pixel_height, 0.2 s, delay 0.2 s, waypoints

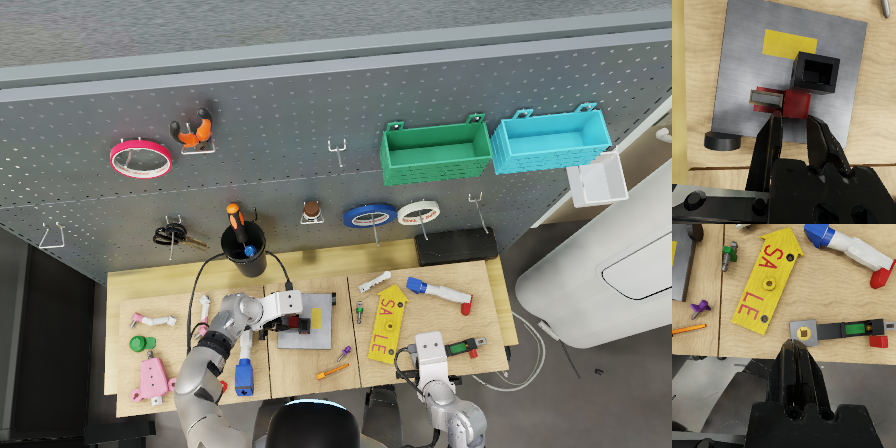R 179 1078 118, -7 82 56, 99 0 11, 0. L -103 1188 216, 51 86 0, -1 0 -100, 22. Camera 1257, 1 93 36, 100 -1 0

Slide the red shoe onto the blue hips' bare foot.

R420360179499500500500 L287321079500500500478
